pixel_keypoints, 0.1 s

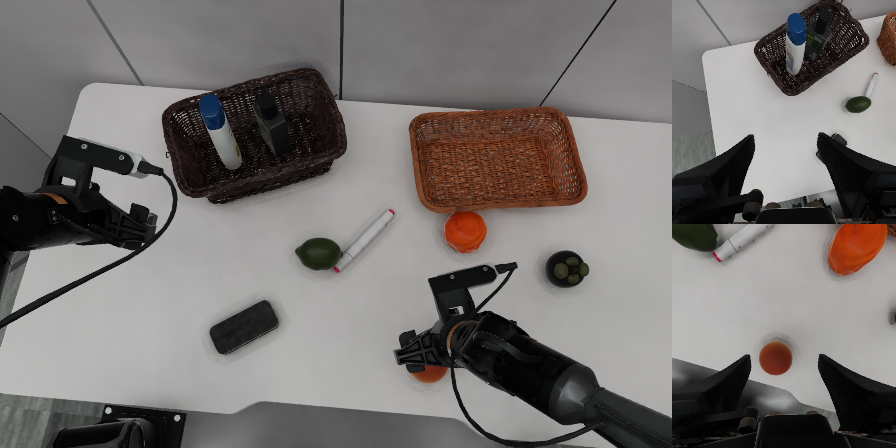R 156 169 742, -4 17 98, 97 -24 8, 87. L -287 -14 666, 11 -7 99, 96 25 -9, 81. Camera 855, 0 -35 -94

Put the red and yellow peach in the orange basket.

R628711492566721489639682495 L226492500322500500250469500
